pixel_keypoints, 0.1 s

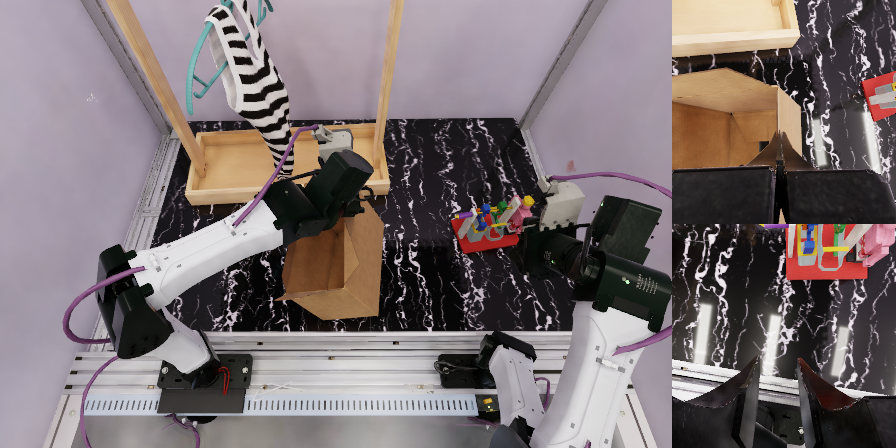R 340 55 659, -11 -24 96, 98 -15 8, 30. L 32 -57 741, 27 -39 88, 95 -2 -30, 3. Camera 853, -2 -51 -86

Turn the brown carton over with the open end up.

R729582500668548500695541500 L517498533522466539514467531
